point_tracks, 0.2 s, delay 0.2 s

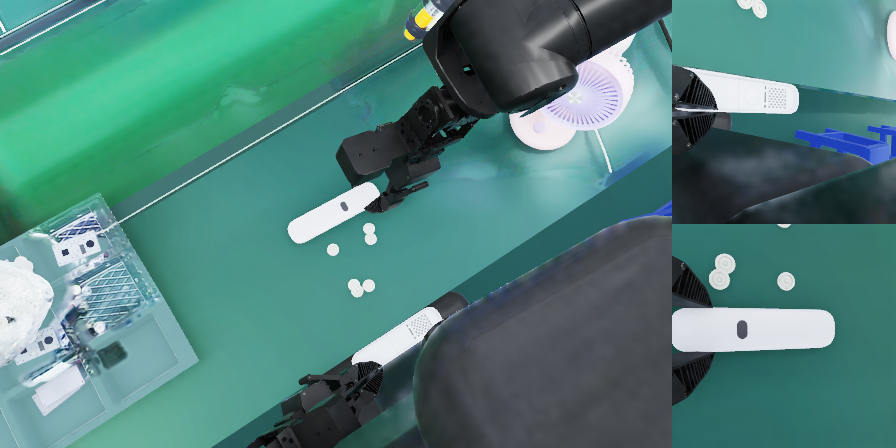R 48 -48 737, -36 38 85, -48 -86 18, 35. L 52 217 699, 65 -27 71, 53 83 -17, 1. Camera 739, 0 -20 -98
0: (405.1, 153.2, 0.635)
1: (376.4, 208.2, 0.732)
2: (358.7, 177.5, 0.742)
10: (315.5, 419.4, 0.614)
11: (375.8, 379.9, 0.698)
12: (367.9, 367.0, 0.701)

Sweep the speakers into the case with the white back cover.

0: (412.8, 151.7, 0.635)
1: (381.1, 204.4, 0.733)
2: (366.1, 177.0, 0.742)
10: (315.4, 419.4, 0.614)
11: (375.5, 379.6, 0.698)
12: (368.1, 367.4, 0.701)
